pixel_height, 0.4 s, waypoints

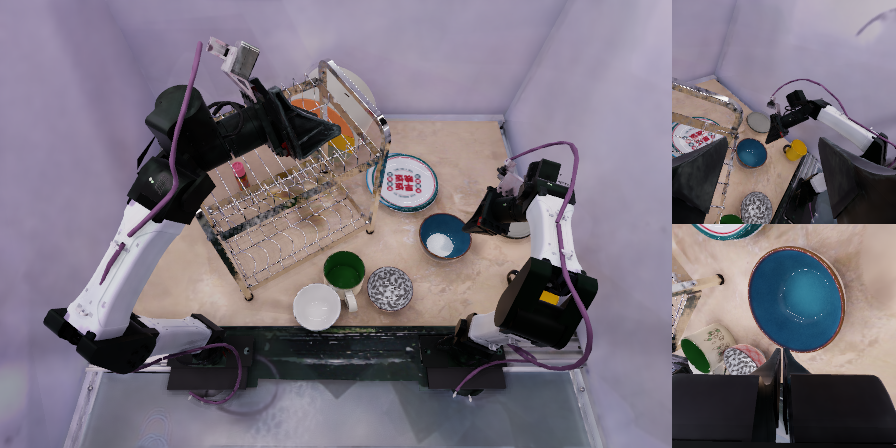R 333 806 448, -37 83 42, 86 48 -17, 0. L -25 428 427, 85 -8 52, 42 -48 -77, 88. Camera 955, 0 87 49, 100 0 0

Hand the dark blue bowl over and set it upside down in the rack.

R475233134493499487500 L319119530502500500500
